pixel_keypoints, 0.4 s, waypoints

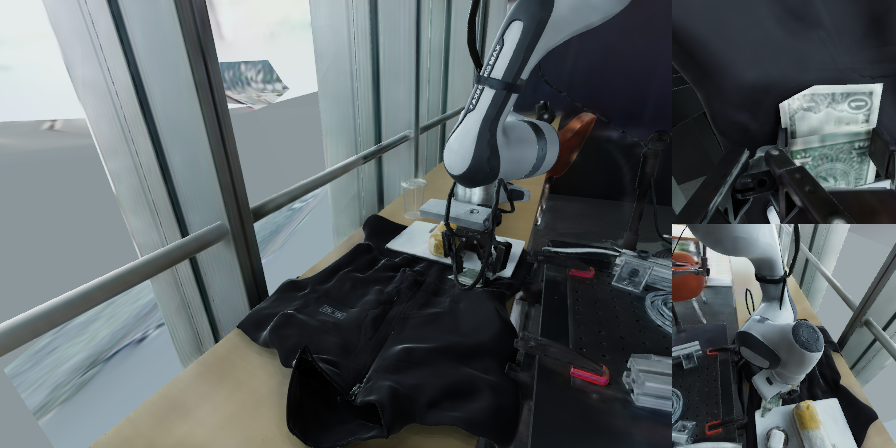R 289 116 688, 6 96 28, -58 -20 79, 60. Camera 404, -8 -90 -42

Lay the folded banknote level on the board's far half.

R627441463637531480613522452
